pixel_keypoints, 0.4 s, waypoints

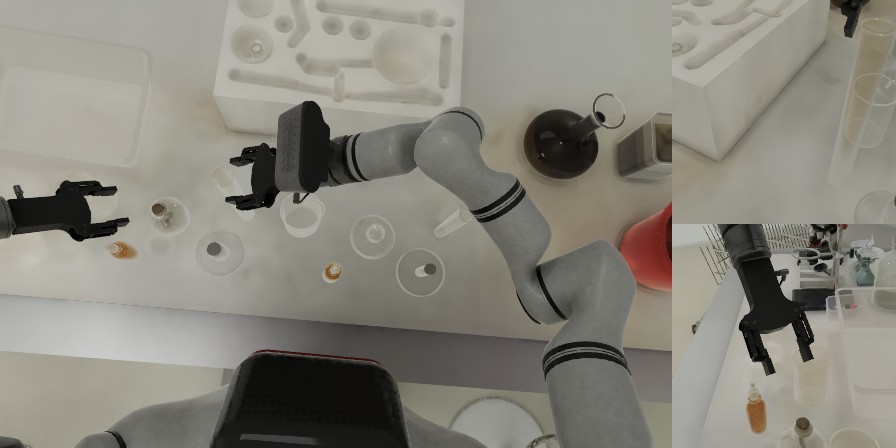R -146 -65 632, -82 7 56, 5 -98 21, 53. L -353 -27 668, 59 -13 80, 42 89 -16, 49. Camera 854, 6 -20 -98

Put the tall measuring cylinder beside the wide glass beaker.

R503402417430462426435383429 L189488500286506500271444501
